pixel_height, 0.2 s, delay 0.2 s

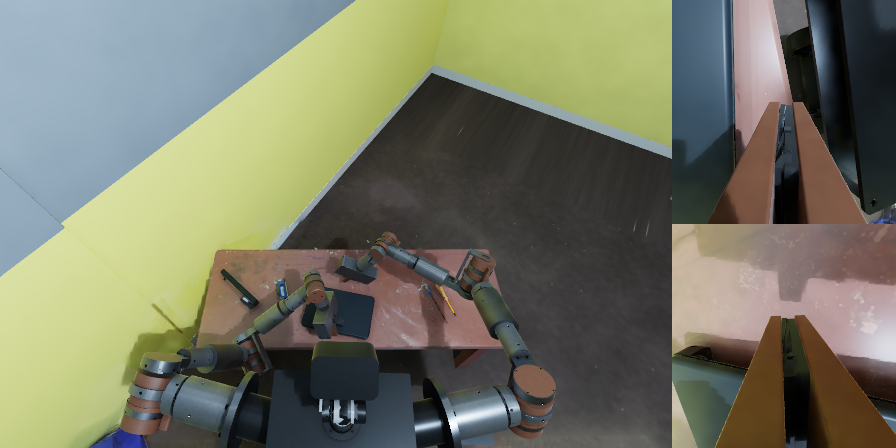R 49 1320 644, -36 93 12, 91 37 -18, 0. L 1 1310 421, 24 91 -33, -20 -29 -94, 0. Camera 1384, 1 82 57, 100 -1 0

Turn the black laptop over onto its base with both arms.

R345280050500500499500 L334334069500500500500
